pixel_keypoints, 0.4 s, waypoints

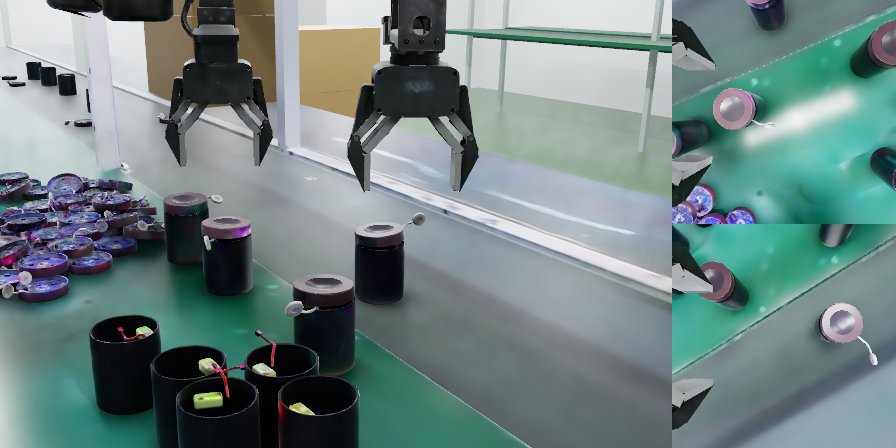R 74 -37 754, 0 95 30, 100 0 1, 82. L -139 -74 914, -2 96 29, -99 2 -14, 81. Camera 364, 0 -95 -30

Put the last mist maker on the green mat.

R578262500521445500627445500 L384244496343397497431394497
